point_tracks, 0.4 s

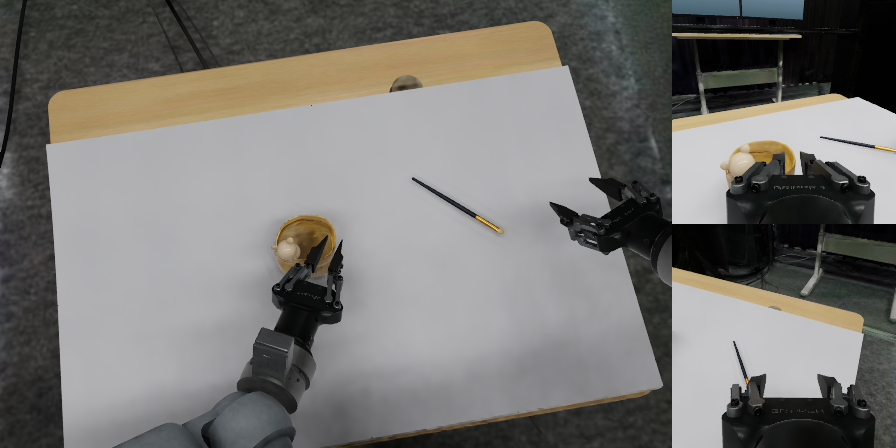R 307 -39 1079, -40 -38 84, 85 -50 17, 61. L -5 26 1112, 31 -71 63, 95 28 -15, 19. Camera 1137, 0 -33 -94
0: (638.9, 229.5, 0.979)
1: (548.7, 209.3, 1.072)
2: (599.0, 178.0, 1.086)
10: (302.5, 313.8, 1.037)
11: (346.5, 247.5, 1.109)
12: (318.7, 239.3, 1.115)

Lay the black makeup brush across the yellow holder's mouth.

0: (588.9, 208.1, 1.004)
1: (514.5, 203.5, 1.105)
2: (537.8, 181.1, 1.114)
10: (294.5, 323.7, 0.995)
11: (341.0, 254.2, 1.067)
12: (311.7, 245.5, 1.073)
